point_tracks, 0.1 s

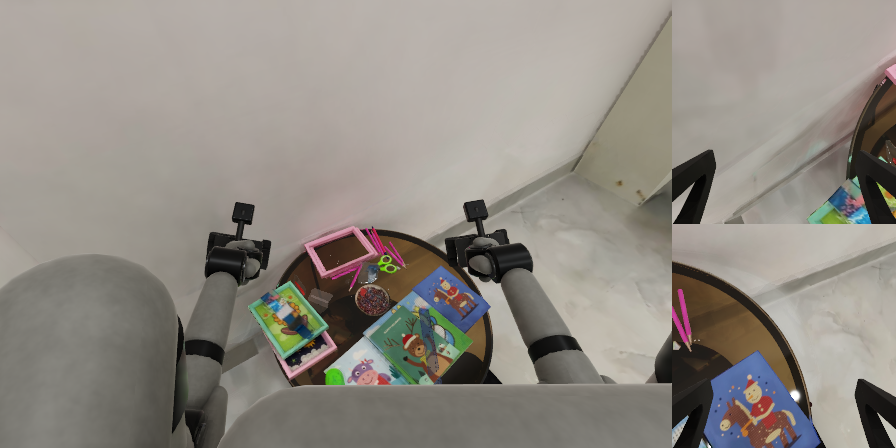R 329 51 816, 11 -7 99, 98 -17 -12, 89. L -229 57 812, -16 -7 99, 97 16 16, 89. Base. Camera 826, 0 -69 -72
0: (486.3, 252.2, 0.697)
1: (447.2, 248.3, 0.822)
2: (492.7, 241.2, 0.809)
10: (235.2, 255.1, 0.694)
11: (264.8, 250.6, 0.821)
12: (219.3, 243.9, 0.803)
base: (0.000, 0.000, 0.000)

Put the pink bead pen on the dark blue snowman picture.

0: (484.2, 256.2, 0.707)
1: (445.8, 251.9, 0.833)
2: (490.7, 244.9, 0.819)
10: (236.7, 259.2, 0.704)
11: (265.6, 254.2, 0.831)
12: (220.8, 247.6, 0.813)
